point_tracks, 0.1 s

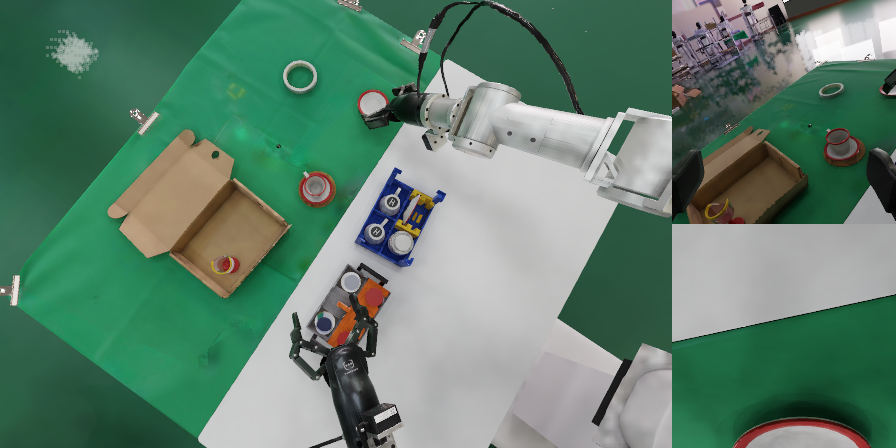R 110 -324 916, -42 -36 83, -76 64 -10, 105. L -25 135 607, -33 -90 29, 89 -20 41, 106. Camera 886, 0 -15 -99
0: (402.7, 107.4, 0.816)
1: (393.9, 89.9, 0.922)
2: (359.3, 118.0, 0.909)
10: (344.8, 367.9, 0.572)
11: (352.6, 289.7, 0.633)
12: (288.4, 310.2, 0.581)

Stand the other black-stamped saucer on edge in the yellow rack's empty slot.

0: (398.4, 106.8, 0.831)
1: (390.5, 89.7, 0.937)
2: (356.2, 117.4, 0.925)
10: (344.9, 367.8, 0.572)
11: (352.9, 289.5, 0.633)
12: (288.2, 310.2, 0.581)
